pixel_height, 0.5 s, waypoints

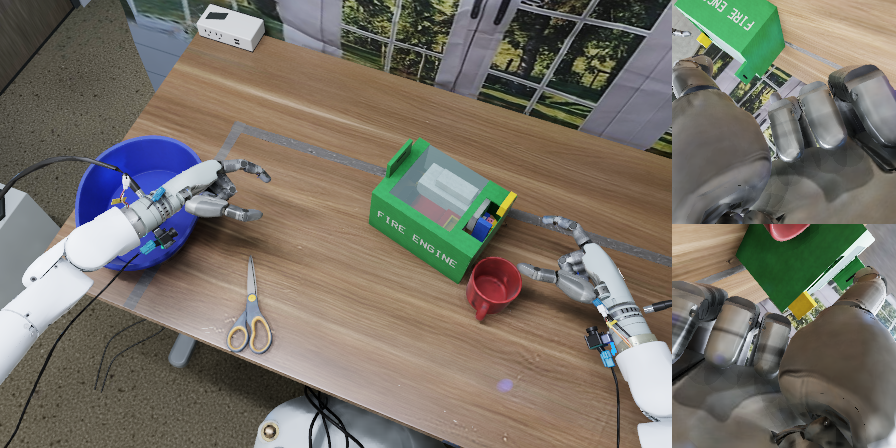R 338 889 405, -76 49 42, -54 -11 -84, 94, tips -70 -110 232, -70 -223 232, -23 -142 136, -2 -144 133, 17 -151 126. L -135 869 492, 84 50 -20, 8 25 96, 70, tips -86 125 221, -89 208 222, -45 148 126, -24 150 123, -4 157 116. Camera 1034, 0 89 46, 100 0 0

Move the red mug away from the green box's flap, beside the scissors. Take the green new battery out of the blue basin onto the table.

R521262138494478465500 L218198167517515528488t502504500i503493501
